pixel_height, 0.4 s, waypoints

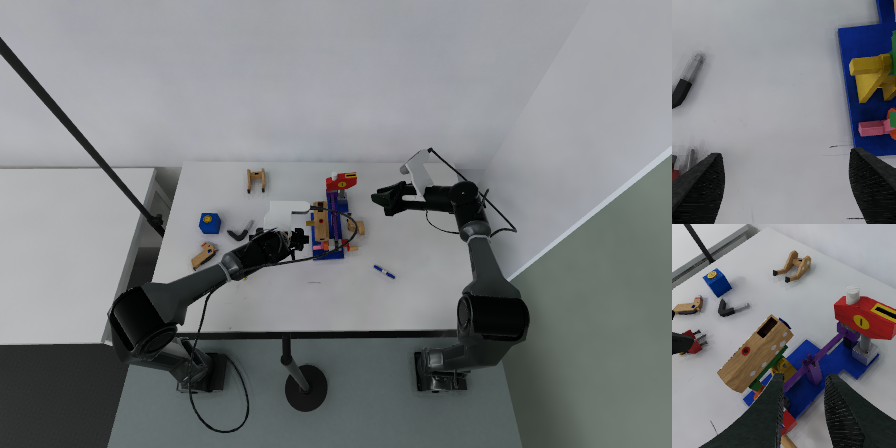R 119 714 491, -74 53 41, 60 26 76, 26. L -133 815 424, -7 85 52, 100 6 3, 73. Camera 980, 1 87 50, 100 -1 0

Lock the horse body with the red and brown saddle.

R379193272498499500499 L266249134487504495501
